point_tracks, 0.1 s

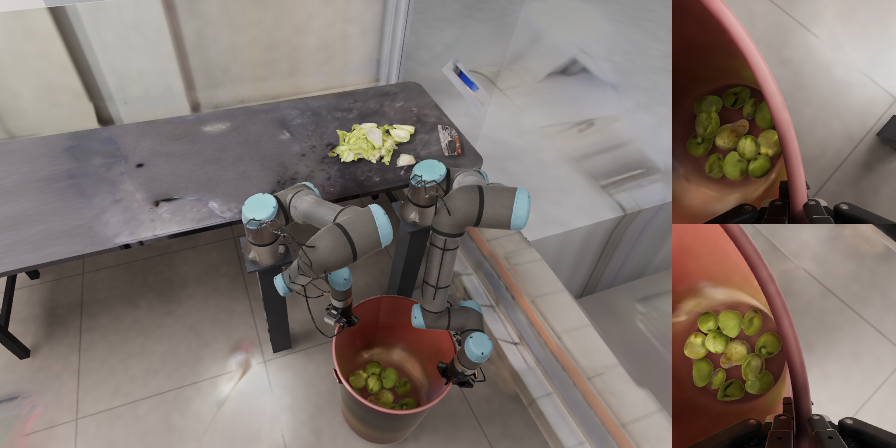R 390 545 1504, -9 63 77, 86 44 -26, 8. L 26 380 1639, 4 69 72, -86 -35 38, 8. Camera 1251, 2 -66 -75
0: (459.8, 369.4, 1.411)
1: (445.4, 380.2, 1.508)
2: (453.0, 384.6, 1.500)
10: (342.0, 307.7, 1.552)
11: (339.6, 323.6, 1.644)
12: (346.1, 326.9, 1.634)

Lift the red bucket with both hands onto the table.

0: (460.0, 369.1, 1.409)
1: (446.7, 380.6, 1.504)
2: (452.1, 383.7, 1.499)
10: (342.0, 307.2, 1.550)
11: (340.5, 323.7, 1.641)
12: (345.1, 326.1, 1.633)
